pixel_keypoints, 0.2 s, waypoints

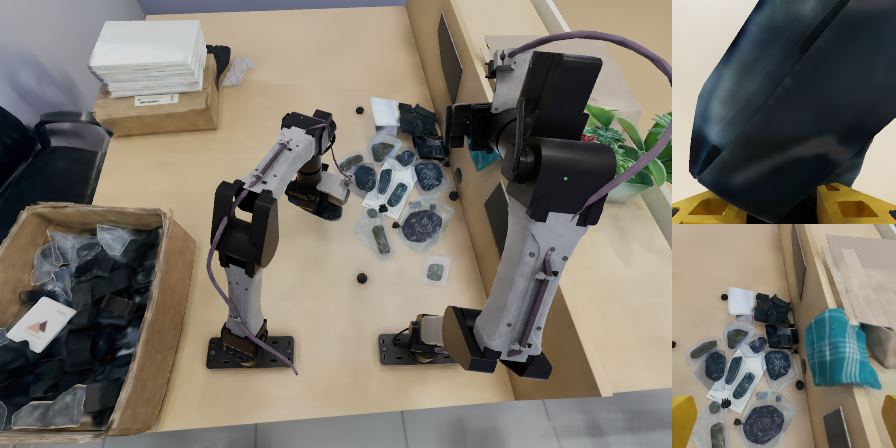R 242 -170 552, 10 -49 87, 99 -3 -13, 94. L -63 -66 895, -2 48 87, -29 84 -47, 27. Camera 881, 1 -47 -88

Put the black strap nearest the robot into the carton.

R679370500614343501693336500 L448412434453462452455451438
